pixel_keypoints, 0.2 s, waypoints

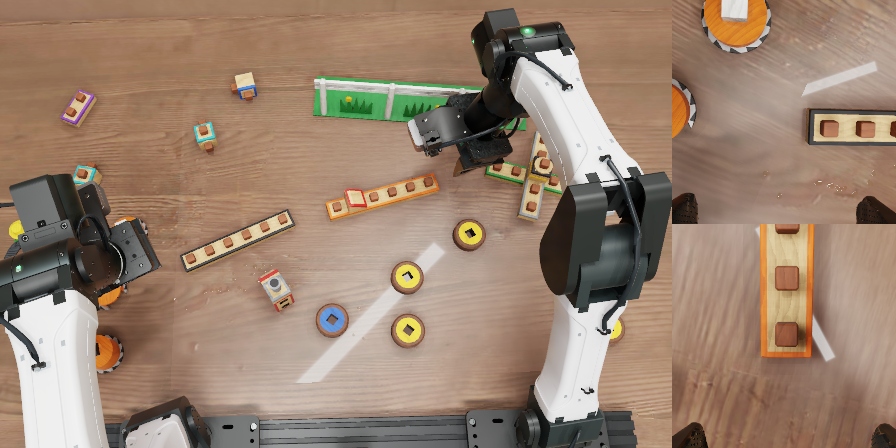R 181 -107 879, -25 38 89, -29 -91 31, 57. L -280 43 767, -3 -5 100, 90 -44 1, 58. Camera 903, 0 -33 -94

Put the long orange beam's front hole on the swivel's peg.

R639355543614450535597385538 L258564500320528500265568500
